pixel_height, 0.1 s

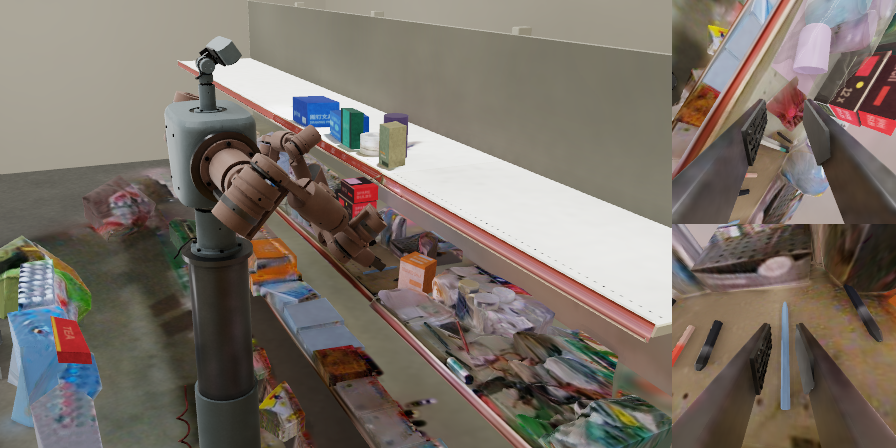R 129 825 1907, 65 64 41, 42 14 -90, 21. L -43 757 2144, 27 82 51, 39 -58 72, 35. Camera 852, 0 34 94, 100 0 0

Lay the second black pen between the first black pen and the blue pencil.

R379261037500500500501 L323217095500500500501
